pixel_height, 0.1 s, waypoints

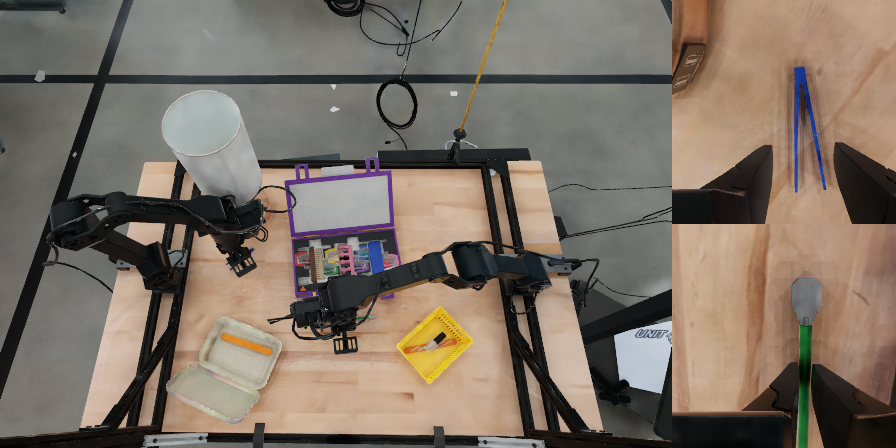R 7 1023 199, 0 100 0, -10 0 99, 5. L -275 1020 375, 1 100 0, 54 0 -84, 31. Camera 1055, -1 91 41, 100 1 0

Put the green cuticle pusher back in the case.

R347291100501500500495 L237253035501501500499
